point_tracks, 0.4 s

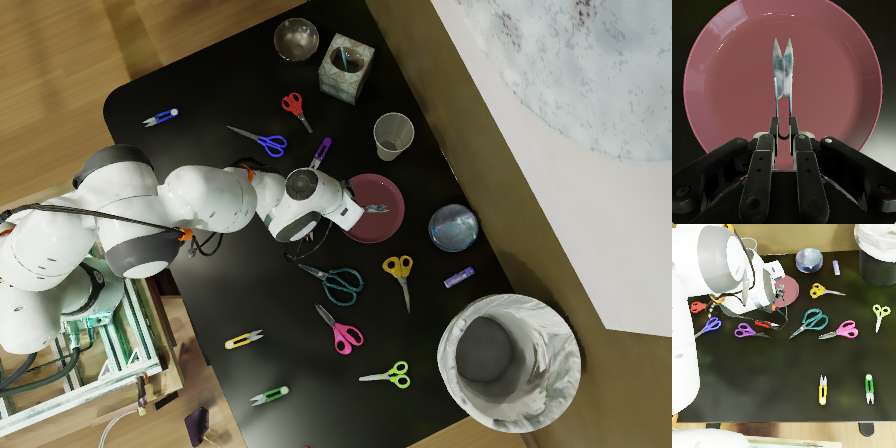R 50 -40 1412, 35 12 93, 3 99 -14, 15. Camera 1414, -1 -13 -99
0: (339.2, 201.9, 1.300)
1: (354.6, 202.5, 1.414)
2: (355.1, 215.5, 1.409)

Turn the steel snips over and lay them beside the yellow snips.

0: (338.3, 198.8, 1.261)
1: (354.3, 202.5, 1.374)
2: (354.5, 210.1, 1.371)
